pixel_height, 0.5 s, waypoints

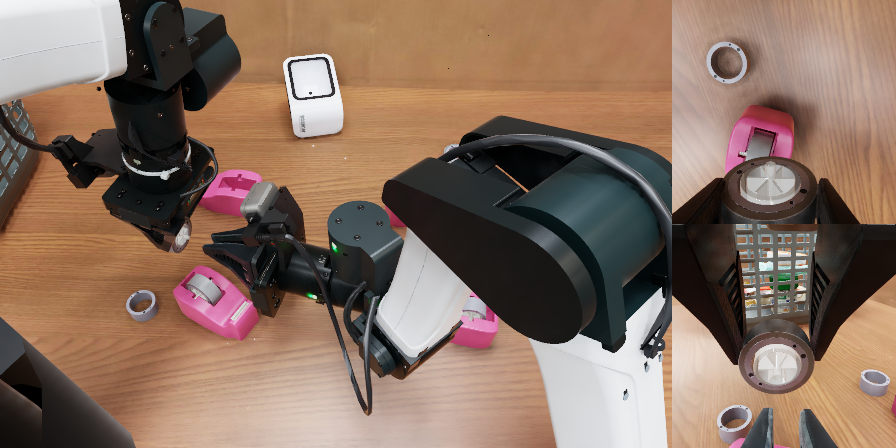R -136 437 319, -95 3 32, 32 3 95, 12. L -180 414 329, -14 99 2, 29 2 96, 41. Camera 545, 0 78 63, 100 0 0

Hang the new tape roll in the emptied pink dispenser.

R251253119502497502499 L201193124499565499494
